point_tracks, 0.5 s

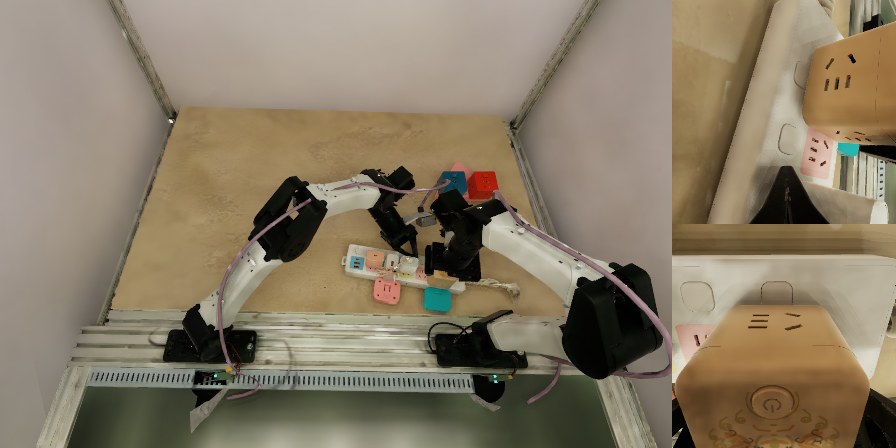R 259 120 830, -2 53 85, 99 15 -8, 74. L 197 80 882, 58 77 26, 14 22 -97, 0. Camera 838, 2 -51 -86
0: (460.6, 251.0, 0.729)
1: (424.8, 271.2, 0.834)
2: (464.4, 277.6, 0.827)
10: (388.0, 218.9, 0.851)
11: (415.1, 257.0, 0.872)
12: (412.3, 254.6, 0.891)

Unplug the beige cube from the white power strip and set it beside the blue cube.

0: (459.9, 249.4, 0.733)
1: (423.8, 269.4, 0.838)
2: (463.2, 275.8, 0.832)
10: (385.7, 220.6, 0.860)
11: (411.7, 258.2, 0.884)
12: (408.8, 255.8, 0.903)
